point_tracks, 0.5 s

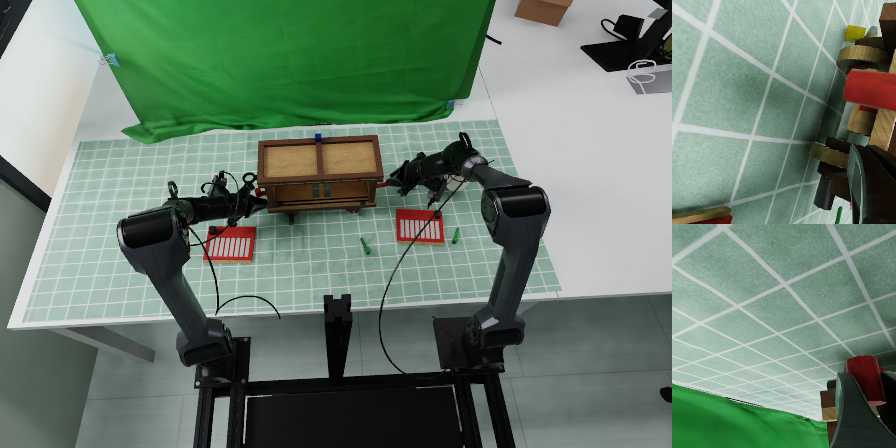R 162 -124 1075, -57 11 82, -47 77 -43, 15. L -199 -57 1042, 69 -12 72, 47 -68 -56, 0. Camera 951, 1 -48 -88
0: (426.6, 169.8, 0.977)
1: (396.5, 175.0, 1.083)
2: (391.5, 184.2, 1.067)
10: (223.0, 207.0, 0.956)
11: (264.0, 200.5, 1.036)
12: (261.3, 205.7, 1.047)

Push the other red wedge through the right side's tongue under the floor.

0: (424.0, 169.4, 0.974)
1: (393.0, 176.6, 1.077)
2: (390.1, 181.8, 1.068)
10: (223.0, 206.9, 0.956)
11: (264.0, 200.5, 1.036)
12: (261.3, 205.7, 1.047)
